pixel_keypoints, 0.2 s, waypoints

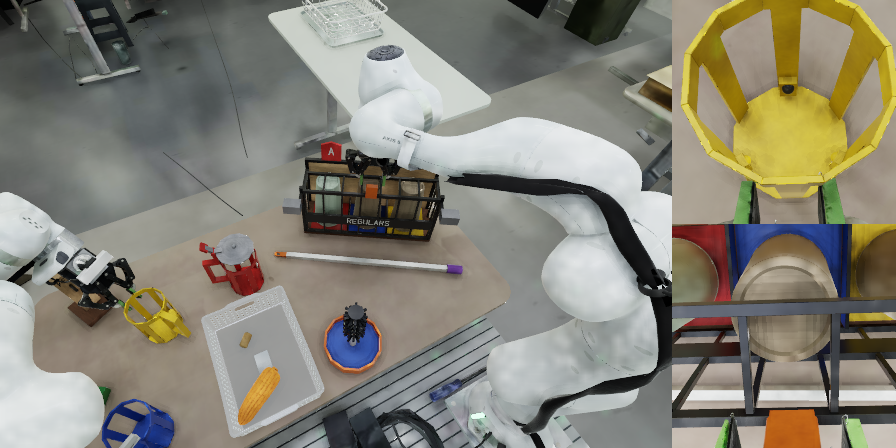R 93 -112 950, 1 57 82, 100 6 -5, 48. L -500 189 909, 57 66 48, -39 74 -55, 31. Camera 943, 0 -60 -80

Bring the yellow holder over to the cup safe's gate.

R543372463527426468551429465 L260578507296632510308610505
